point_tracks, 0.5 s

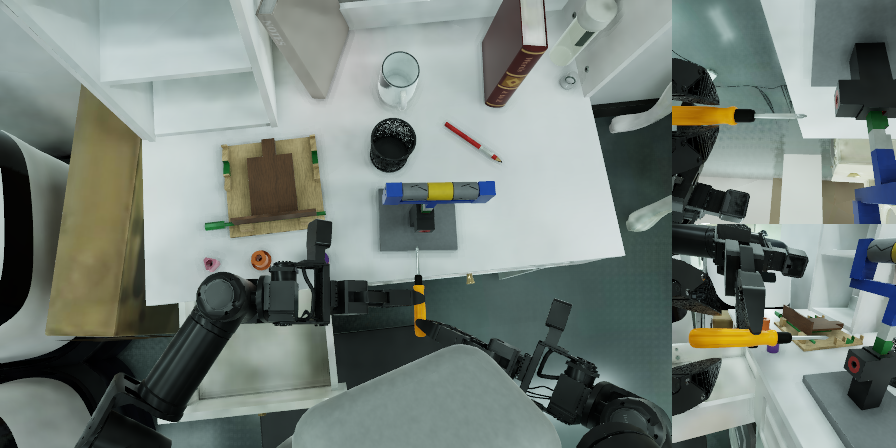R 158 178 862, -83 -33 45, 40 20 89, 44. L 144 136 873, 91 8 41, 42 -20 -89, 20. Camera 1003, 0 -20 -98
0: (489.7, 354.2, 0.808)
1: (419.9, 323.4, 0.833)
2: (428.5, 323.9, 0.890)
10: (356.5, 298.5, 0.824)
11: (422.0, 298.6, 0.855)
12: (409.6, 300.0, 0.890)

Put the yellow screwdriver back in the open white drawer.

0: (489.0, 354.0, 0.809)
1: (422.5, 323.3, 0.855)
2: (425.3, 323.5, 0.872)
10: (356.5, 298.4, 0.824)
11: (418.9, 298.9, 0.864)
12: (412.6, 299.6, 0.882)
